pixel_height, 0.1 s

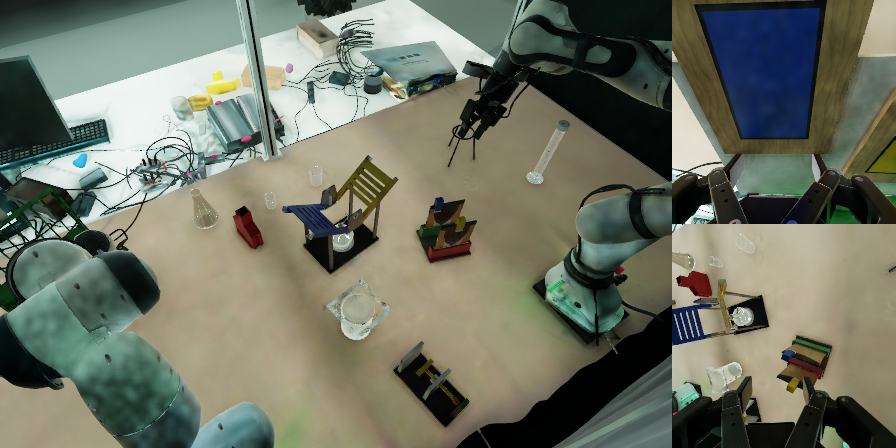R 364 777 888, -36 91 -21, 82 42 40, 61. L -668 1048 602, -42 86 28, -56 0 -83, 81. Camera 1154, 0 80 60, 100 0 0

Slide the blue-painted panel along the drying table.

R469135377500500500501 L103275109500500500499
